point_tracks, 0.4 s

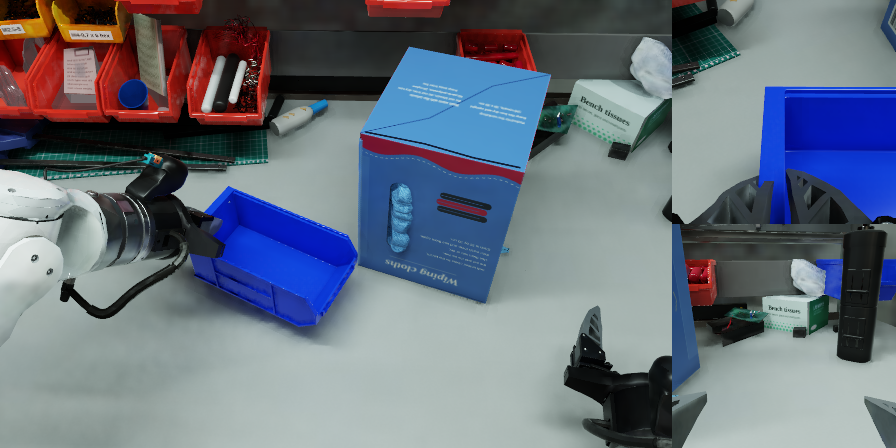R 328 108 649, 24 -66 71, 97 21 -14, 76. L -154 1 751, 36 -5 93, 88 36 -32, 3. Camera 647, 0 -66 -75
0: (650.5, 421.6, 0.564)
1: (590.8, 312.8, 0.656)
2: (682.6, 333.1, 0.643)
10: (152.7, 230.4, 0.639)
11: (221.3, 227.7, 0.747)
12: (206.5, 221.2, 0.754)

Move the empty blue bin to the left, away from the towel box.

10: (69.3, 226.7, 0.641)
11: (148.6, 224.2, 0.750)
12: (136.3, 218.6, 0.756)
